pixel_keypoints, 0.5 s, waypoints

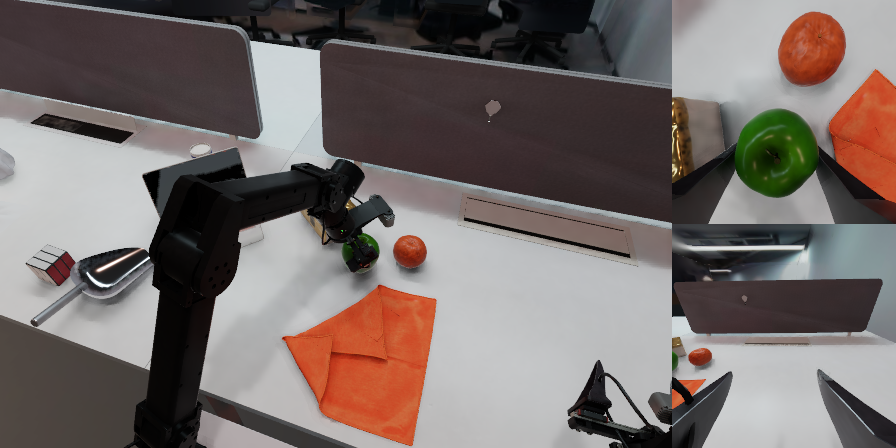R 396 205 518, 28 -71 64, 96 20 -20, 88. L 46 58 836, 38 52 77, 41 65 -64, 81. Camera 697, 0 -69 -73

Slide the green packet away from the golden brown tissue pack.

R820873500 L506495503535562504519520496
